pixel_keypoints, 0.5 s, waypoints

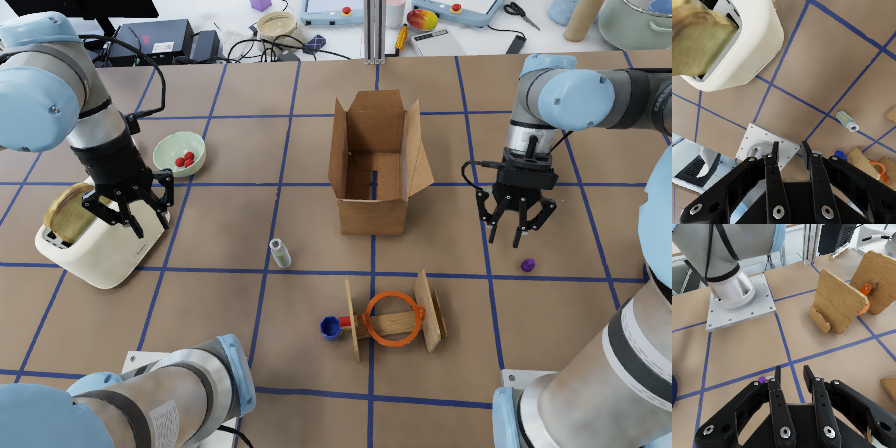R 325 29 731, -5 91 41, -93 -19 31, 39. L -317 4 648, 10 73 67, 91 -34 24, 38. Camera 775, -8 -49 -87

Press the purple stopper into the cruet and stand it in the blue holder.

R695436590705521573679523551 L206374457271458469235457500
